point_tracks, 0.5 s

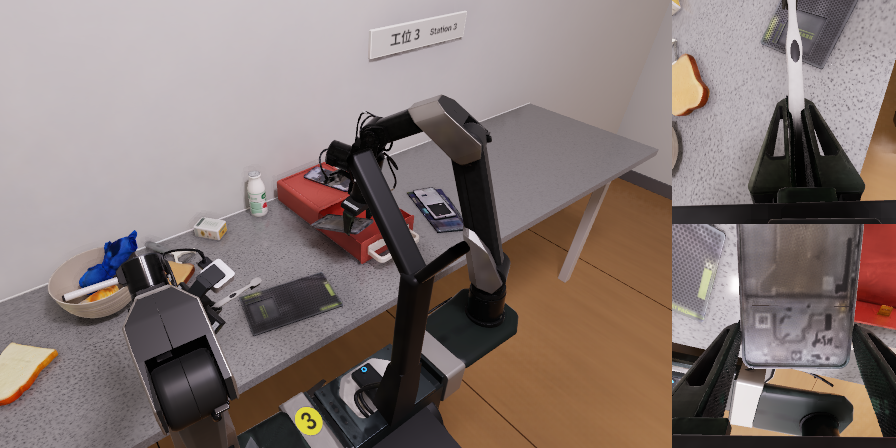R 55 -4 1098, -11 75 65, 64 -45 62, 74. L -227 158 839, 22 9 97, 76 61 -23, 10. Camera 800, 0 -80 -60
0: (365.9, 182.6, 1.019)
1: (346.3, 231.2, 1.068)
2: (369.8, 214.0, 1.127)
10: (178.0, 315.5, 0.722)
11: (219.8, 313.9, 0.835)
12: (208.6, 303.3, 0.842)

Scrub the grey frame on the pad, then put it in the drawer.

0: (388.8, 174.5, 1.101)
1: (371.0, 218.0, 1.159)
2: (393.9, 206.2, 1.201)
10: (178.0, 315.5, 0.722)
11: (217.9, 312.0, 0.836)
12: (210.5, 305.0, 0.841)
